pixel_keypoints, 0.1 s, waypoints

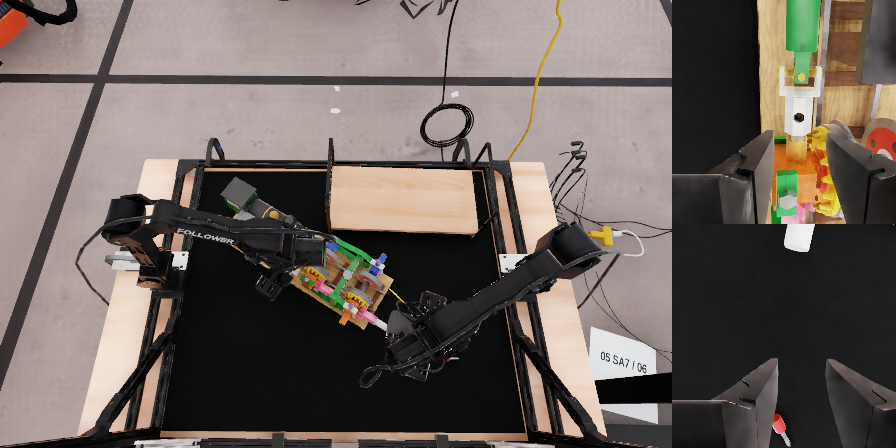R 182 256 924, -8 29 95, 33 -90 30, 25. L -108 107 989, 8 28 96, 53 -82 20, 26. Camera 1043, -1 -41 -91

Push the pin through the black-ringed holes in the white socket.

R603667499584683499588658498 L446550500460555499452575500
